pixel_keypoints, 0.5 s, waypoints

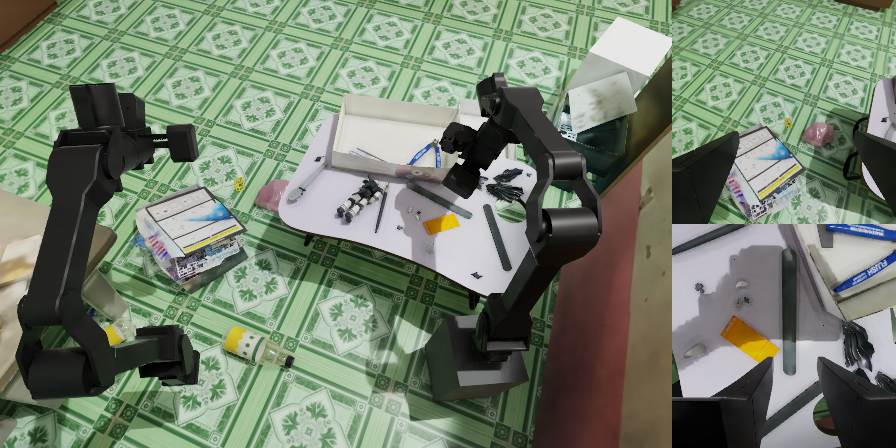R 280 -105 918, -13 40 91, 57 -71 40, 32. L -331 -157 763, -2 -35 94, 100 -5 0, 86. Camera 873, -1 -49 -87

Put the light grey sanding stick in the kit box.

R635433612609483599620458600 L293392500351372500291376500
